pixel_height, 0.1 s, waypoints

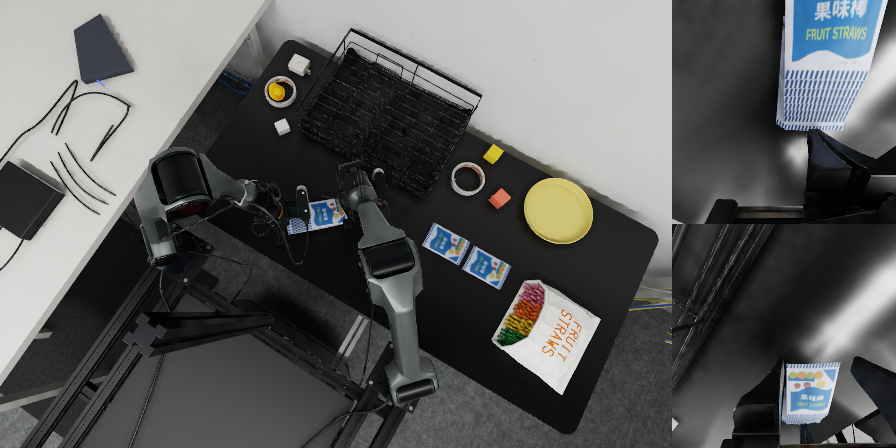R 33 1038 270, 1 100 -3, 16 -3 -99, 84. L -148 1063 236, 8 100 2, 16 0 -99, 0. Camera 1081, 0 98 21, 100 0 0

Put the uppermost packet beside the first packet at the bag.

R350207037501500500501 L284222016500500501500
